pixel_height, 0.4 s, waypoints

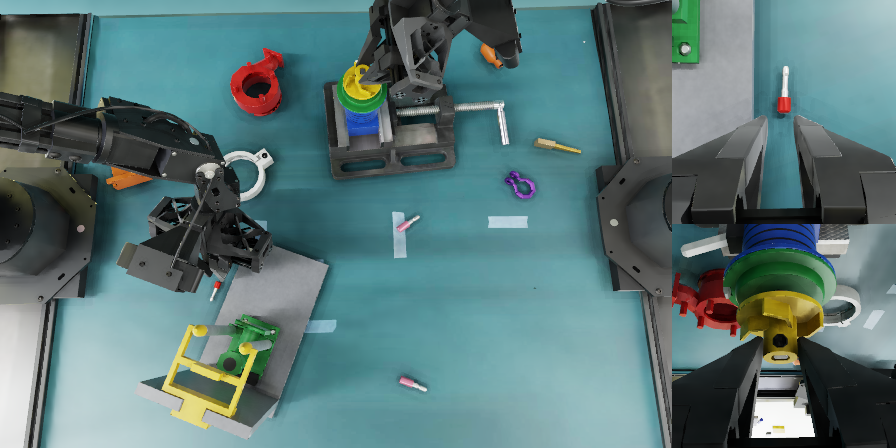R 29 511 316, -51 86 -4, 9 0 -100, 18. L -181 633 78, -16 87 -47, -94 1 34, 14. Camera 673, -2 97 23, 100 2 0

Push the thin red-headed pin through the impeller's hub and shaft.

R368074155499500498487 L217277024500501501499
